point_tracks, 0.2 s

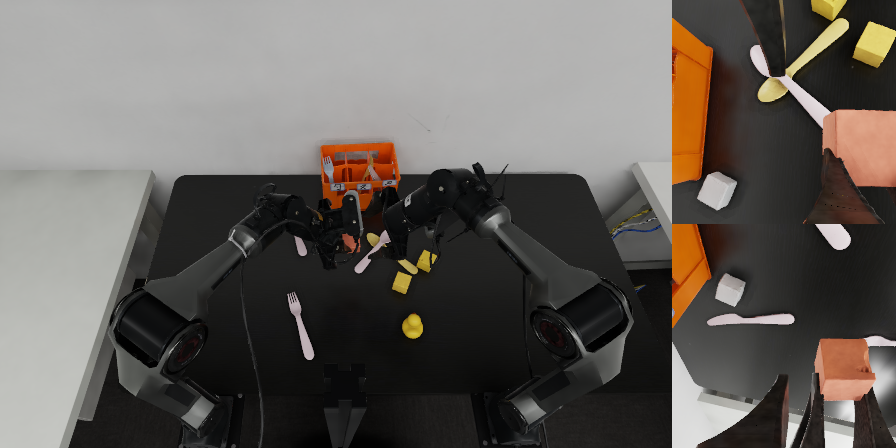R 76 22 790, -51 36 78, 9 93 -37, 86. L 18 38 821, 49 29 83, 7 93 -37, 29. Camera 880, 0 -54 -84
0: (411.9, 212.5, 0.696)
1: (369.7, 211.1, 0.809)
2: (376.2, 259.6, 0.770)
10: (314.5, 226.1, 0.722)
11: (345.4, 253.0, 0.812)
12: (343.5, 231.3, 0.830)

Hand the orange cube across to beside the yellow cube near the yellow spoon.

0: (405.4, 216.1, 0.709)
1: (365.5, 220.3, 0.817)
2: (369.9, 255.2, 0.789)
10: (314.5, 226.1, 0.722)
11: (344.8, 246.4, 0.817)
12: (344.1, 237.6, 0.824)
